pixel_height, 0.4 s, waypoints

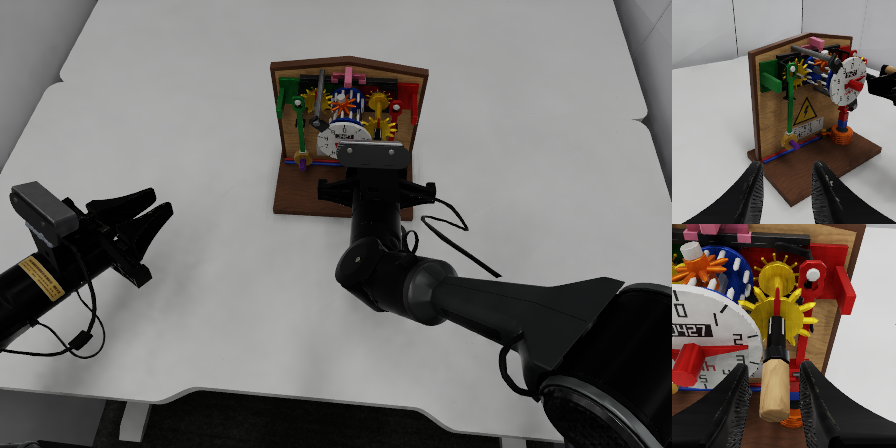R 55 522 404, 7 34 94, 100 -3 -6, 25. L -216 481 304, 62 17 76, 77 0 -63, 24. Camera 702, 0 87 50, 100 0 0

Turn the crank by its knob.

R378172197501501502501 L154206220500500500501
